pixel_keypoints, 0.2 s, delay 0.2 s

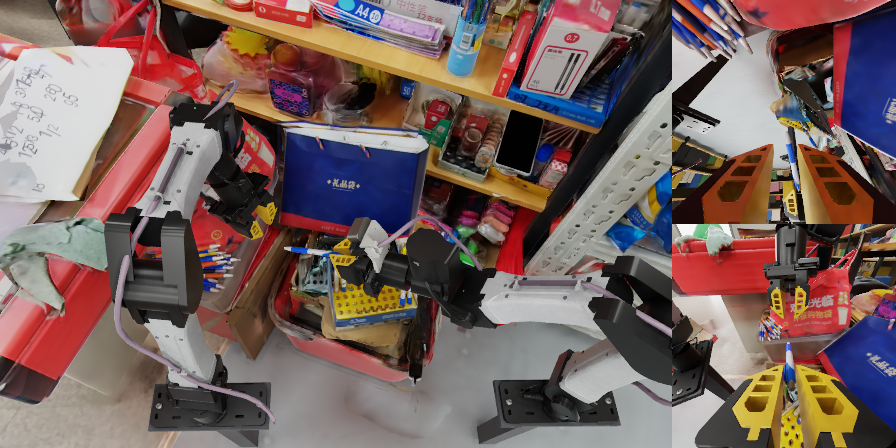R 4 53 870, -88 -21 42, 40 -80 45, 11. L -135 2 914, 34 61 71, 56 -74 37, 22. Camera 959, 0 -49 -87

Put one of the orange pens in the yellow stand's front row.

R608533399546564445547547440 L381468488417516499392522520
